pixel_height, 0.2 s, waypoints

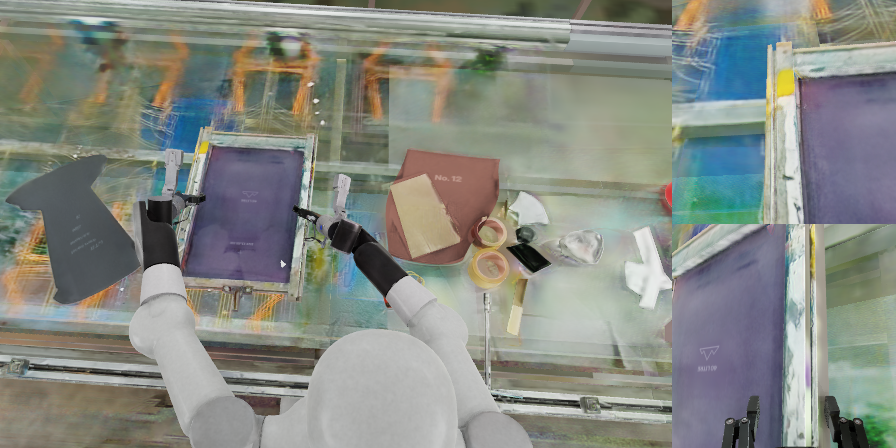R -78 1208 618, -45 65 61, 80 59 -3, 56. L -434 1198 667, -1 76 65, 100 7 -6, 63. Camera 1254, 1 90 43, 100 -1 0

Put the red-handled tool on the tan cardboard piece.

R307212043499500499499 L188193070500501500499
